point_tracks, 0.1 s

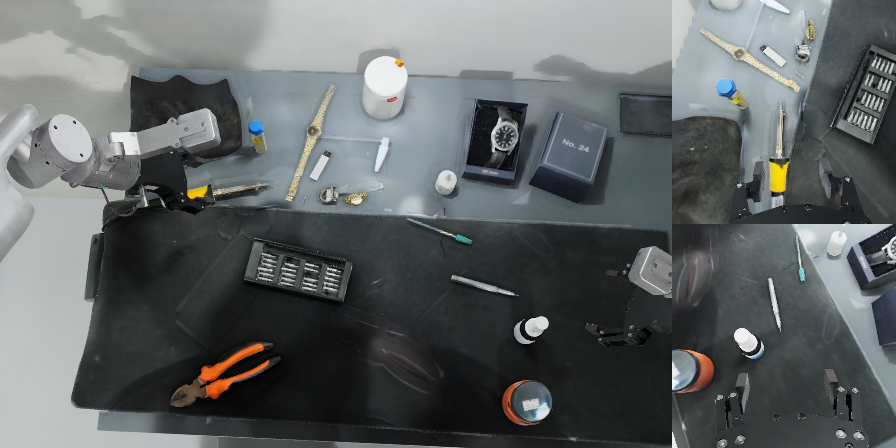R 358 104 1067, -59 -7 81, 42 -88 23, 71. L -194 -59 1135, 52 8 85, 28 93 -25, 53. Camera 1208, 0 -26 -97
0: (694.6, 317.8, 0.970)
1: (596.7, 334.5, 1.057)
2: (620.1, 272.2, 1.077)
10: (134.5, 170.1, 1.033)
11: (203.5, 205.6, 1.125)
12: (191.3, 157.7, 1.144)

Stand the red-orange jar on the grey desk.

0: (690.4, 338.0, 0.974)
1: (593.0, 354.5, 1.059)
2: (615.0, 291.6, 1.081)
10: (104.9, 171.0, 1.020)
11: (178.5, 206.7, 1.113)
12: (163.4, 154.3, 1.133)
